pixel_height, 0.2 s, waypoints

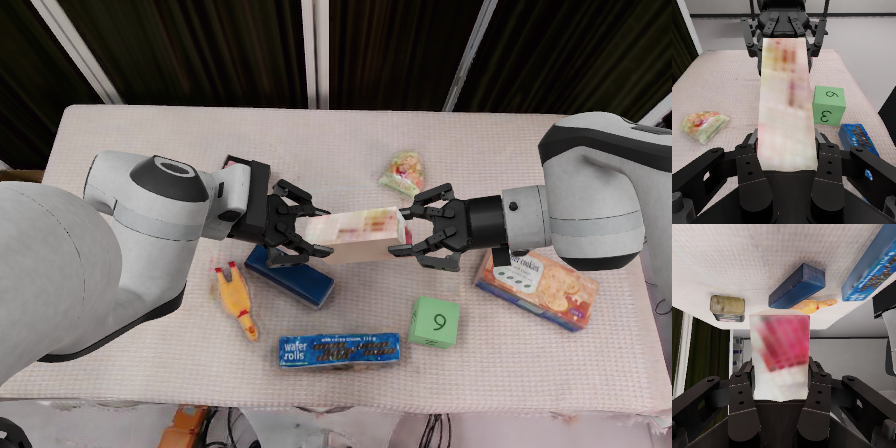R 112 667 258, -92 39 2, -2 0 -100, 45. L -6 680 260, 86 52 -2, -2 0 -100, 46. Camera 852, 2 93 38, 100 -2 0

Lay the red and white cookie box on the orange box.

R399232186499500500501 L324233173500500500539
